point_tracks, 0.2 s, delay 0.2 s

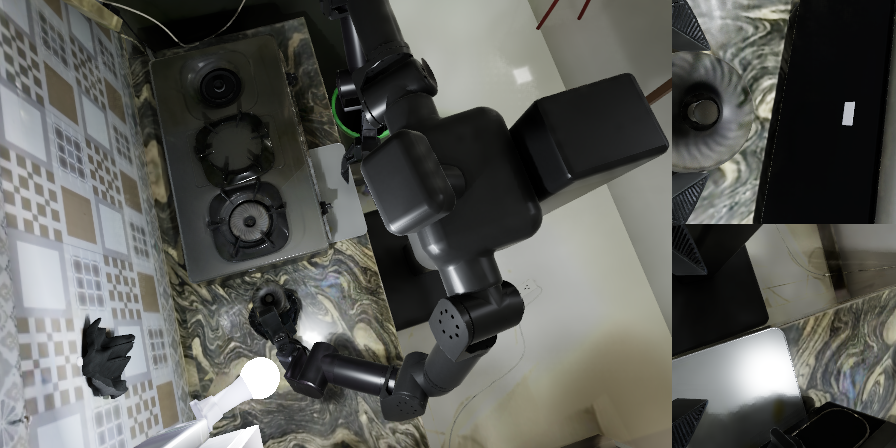R 91 -119 1374, -2 77 63, -100 -4 2, 101. L -207 231 1354, -35 -50 80, 89 -44 11, 101. Camera 1394, 0 -22 -97
0: (367.4, 152.7, 1.298)
1: (384.2, 187.0, 1.373)
2: (345.7, 185.4, 1.376)
10: (278.5, 324.9, 1.258)
11: (286.8, 289.5, 1.360)
12: (251.4, 307.6, 1.347)

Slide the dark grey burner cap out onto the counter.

0: (367.4, 155.1, 1.298)
1: (383.9, 189.4, 1.373)
2: (345.6, 187.7, 1.375)
10: (288.0, 323.7, 1.261)
11: (289.7, 291.5, 1.361)
12: (266.4, 303.5, 1.352)
